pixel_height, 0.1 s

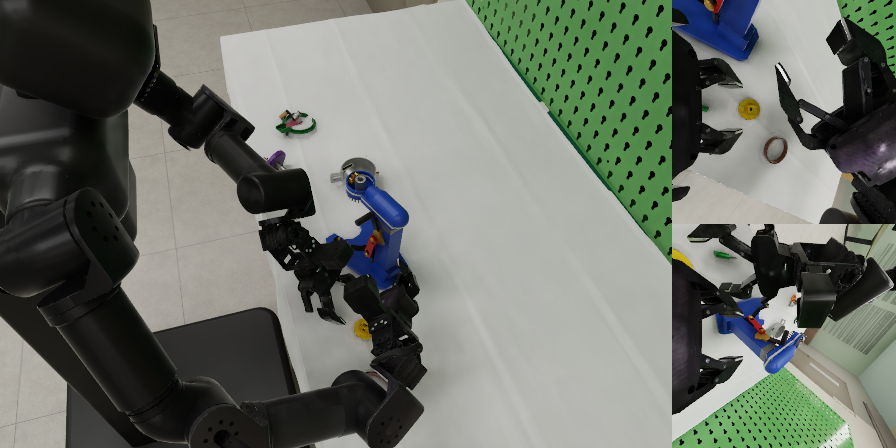R 100 888 570, -1 28 96, 82 -55 17, 60. L 27 991 549, 60 73 -34, -49 0 -87, 64. Camera 1050, 0 79 61, 100 0 0

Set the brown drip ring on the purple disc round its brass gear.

R386273162500500500501 L348309059500500500501
